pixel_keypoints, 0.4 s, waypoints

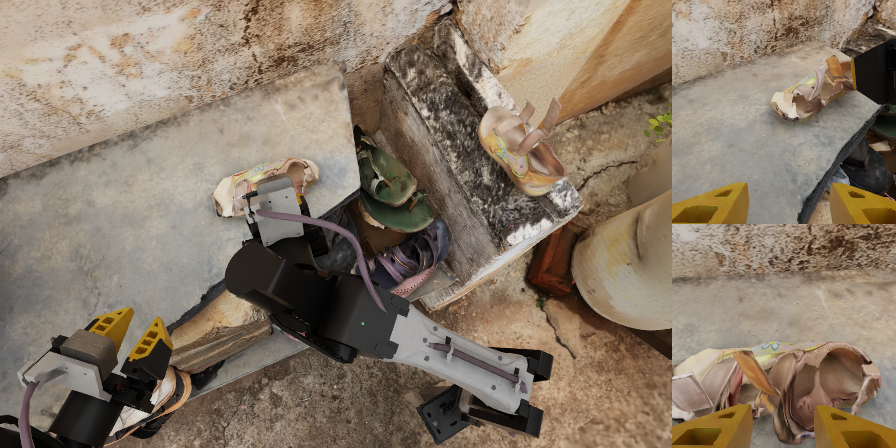R -85 -28 608, -27 -71 65, 95 -29 8, 25. L -236 119 518, 27 -80 53, 96 24 -12, 35. Camera 650, -2 -36 -93

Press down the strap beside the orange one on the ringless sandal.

R455570500423480501451467501 L248803500324655500287639499
